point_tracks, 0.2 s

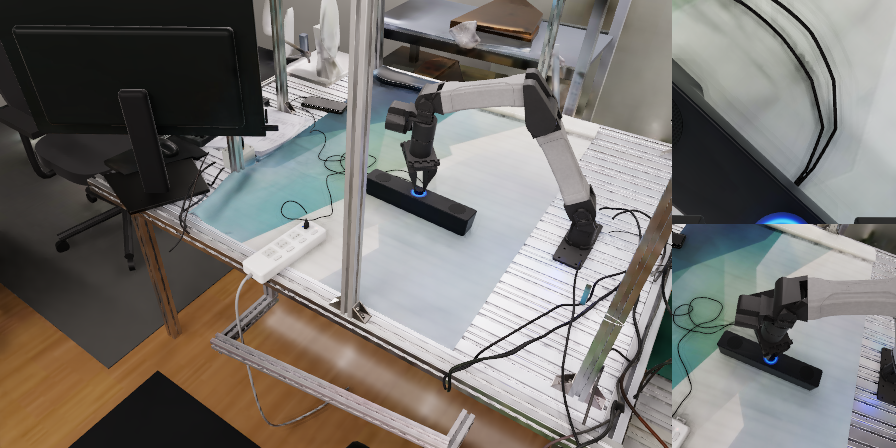R 219 -95 1431, -1 64 77, 99 -8 8, 22. Camera 914, 0 -77 -64
0: (425.5, 154.0, 1.339)
1: (411.5, 188.3, 1.430)
2: (427.3, 187.1, 1.433)

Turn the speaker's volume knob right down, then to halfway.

0: (421.7, 155.0, 1.344)
1: (410.4, 187.8, 1.438)
2: (425.2, 188.4, 1.435)
